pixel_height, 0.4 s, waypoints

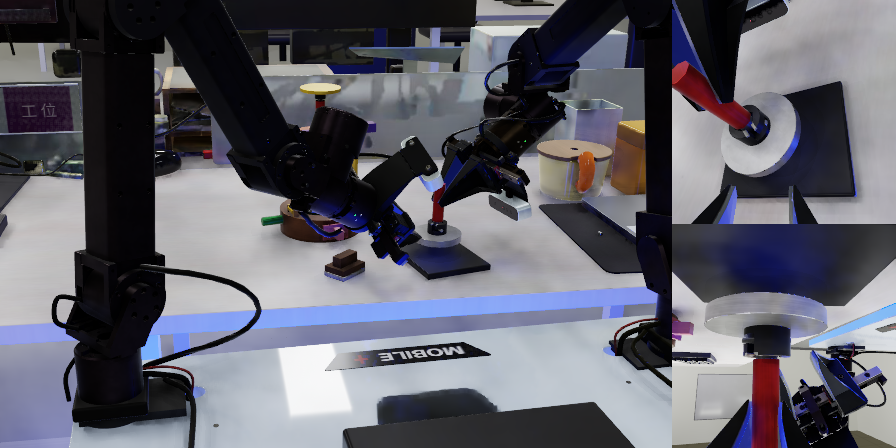R 143 348 1050, -74 59 -32, 40 1 -91, 14. L 95 377 1004, 66 50 57, 38 43 -82, 28. Camera 437, 0 35 94, 100 -1 0

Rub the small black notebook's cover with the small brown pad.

R444206077497501497486 L408229061500500500501
